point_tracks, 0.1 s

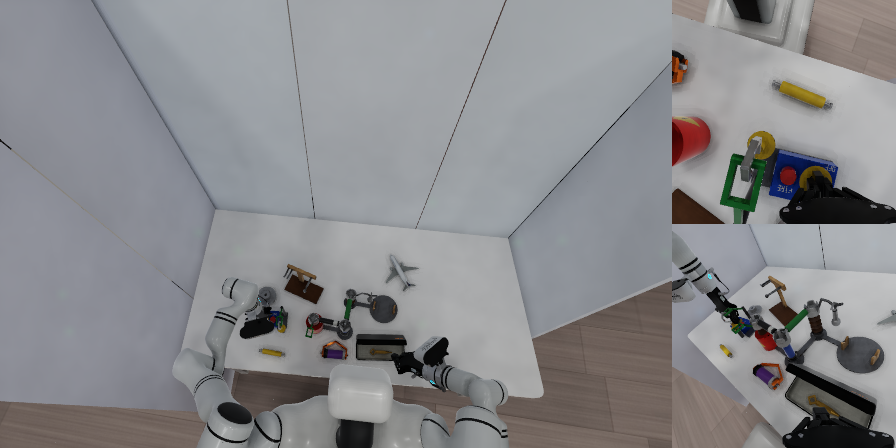R 179 406 1159, -57 3 82, 77 -34 54, 0. L -255 322 1307, 1 46 89, -97 20 -9, 10. Camera 1349, -1 -46 -89
0: (424.5, 368.3, 1.060)
1: (392.4, 359.1, 1.154)
2: (396.9, 355.6, 1.164)
10: (254.8, 308.8, 1.200)
11: (257.5, 318.8, 1.305)
12: (266.2, 316.8, 1.308)

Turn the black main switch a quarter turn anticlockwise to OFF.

0: (424.6, 368.3, 1.060)
1: (392.5, 359.0, 1.154)
2: (396.9, 355.5, 1.164)
10: (255.0, 309.1, 1.200)
11: (258.2, 320.2, 1.303)
12: (265.8, 316.0, 1.310)
